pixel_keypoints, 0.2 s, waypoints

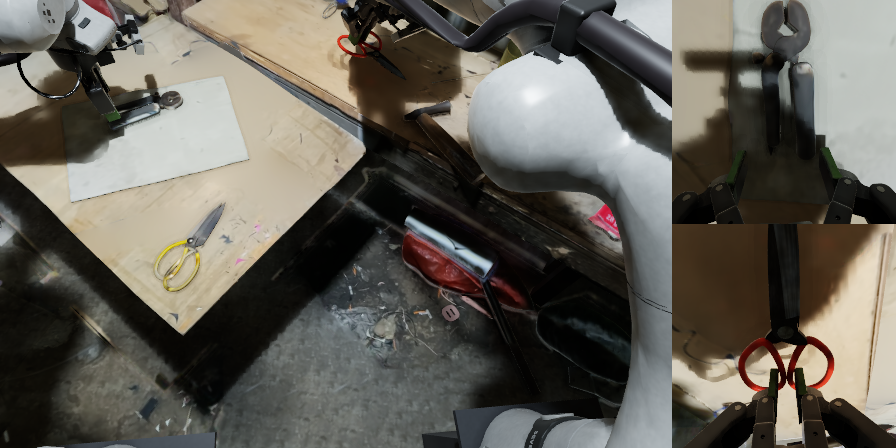R 47 -392 846, -26 26 93, -79 50 -36, 15. L -450 -239 804, -6 42 90, 47 81 -35, 67. Camera 695, 6 -43 -90

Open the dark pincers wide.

R544153500527217497519221503 L242249496278344496268301495
